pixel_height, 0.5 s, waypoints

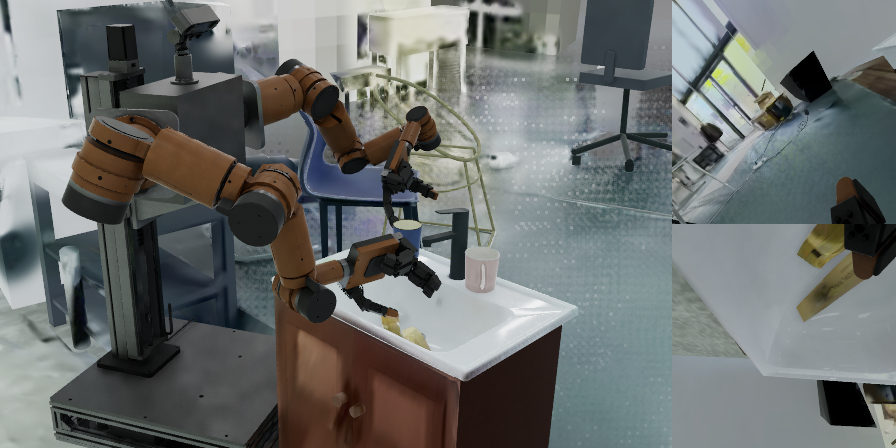R 172 795 1632, 55 64 -54, -83 50 -24, 92, tips -95 -65 156, -133 -160 152, -110 -181 149, -38 -91 42, -19 -109 35. L 278 731 2227, 88 35 -32, -34 -2 -94, 151, tips -94 46 167, -183 208 115, -160 232 111, -37 91 42, -19 109 35. Camera 778, 0 34 94, 100 0 0

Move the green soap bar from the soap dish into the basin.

R365260063515456537502t500501501i498498499m498497499r500500500l500500500 Li500500500m500500501r500500500l500500500
